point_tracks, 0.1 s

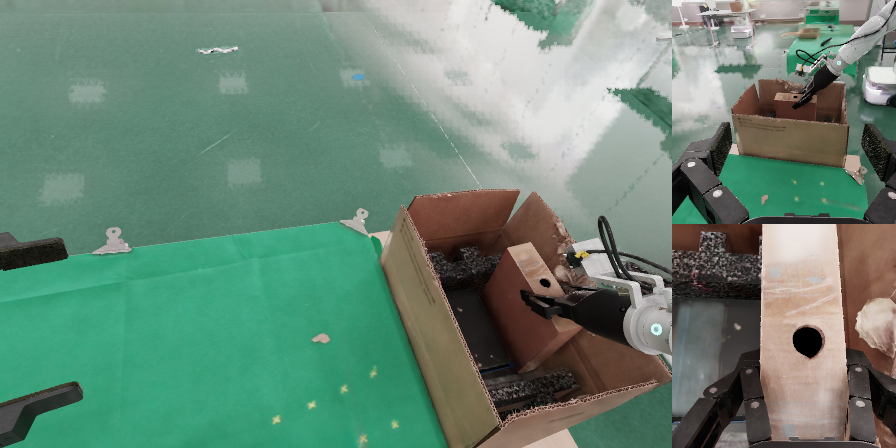R 383 130 762, -13 -2 99, 97 -22 12, 48. L -165 56 260, 87 -18 46, 42 76 -50, 99. Camera 745, 10 -63 -77
0: (584.6, 306.2, 0.643)
1: (521.4, 296.5, 0.758)
2: (553.7, 288.1, 0.766)
10: (-192.7, 374.7, 0.205)
11: (91.2, 399.8, 0.230)
12: (72.3, 238.4, 0.290)

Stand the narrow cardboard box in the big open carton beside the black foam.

0: (581.7, 309.4, 0.649)
1: (530.6, 296.6, 0.766)
2: (540.1, 294.2, 0.769)
